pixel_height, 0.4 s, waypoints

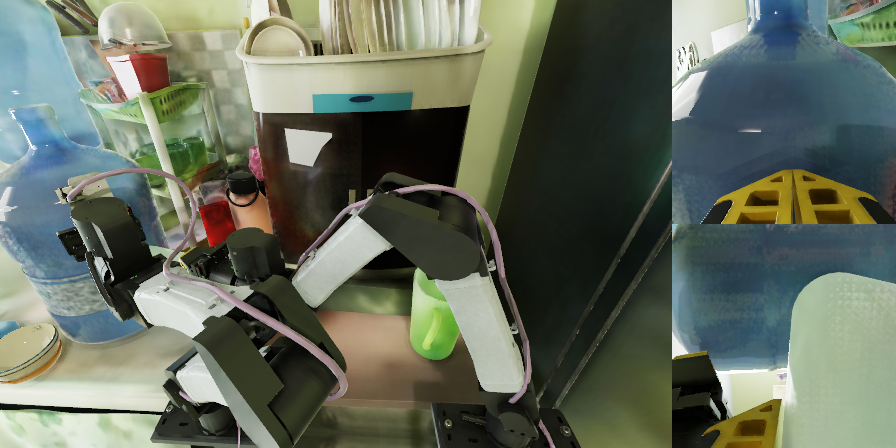R -290 348 448, -90 2 43, 2 100 0, 9. L -434 242 464, -70 -17 70, 71 1 71, 0. Camera 559, -2 52 86, 100 3 0

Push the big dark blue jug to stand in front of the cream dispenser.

R184257221500500502491 L093210318502506499500
